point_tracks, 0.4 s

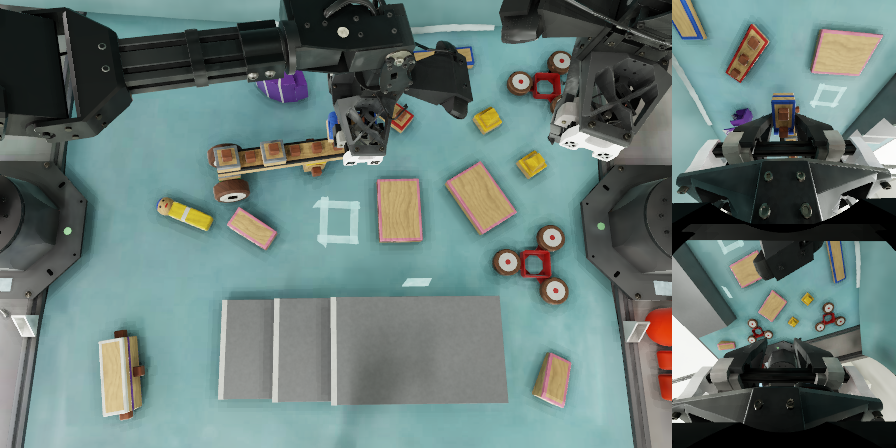R 245 -117 473, -1 22 98, 36 -91 20, 46. L 10 -132 618, -20 21 96, 10 98 -20, 31. Camera 668, 1 -21 -98
0: (647.7, 43.7, 0.356)
1: (561.5, 140.5, 0.466)
2: (577.5, 86.2, 0.480)
10: (366.3, 83.3, 0.503)
11: (345.1, 145.4, 0.613)
12: (341.3, 110.9, 0.623)

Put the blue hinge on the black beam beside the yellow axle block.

0: (647.6, 43.7, 0.356)
1: (561.5, 140.7, 0.466)
2: (577.7, 85.8, 0.480)
10: (364.5, 84.6, 0.507)
11: (342.8, 135.6, 0.620)
12: (341.3, 122.0, 0.623)
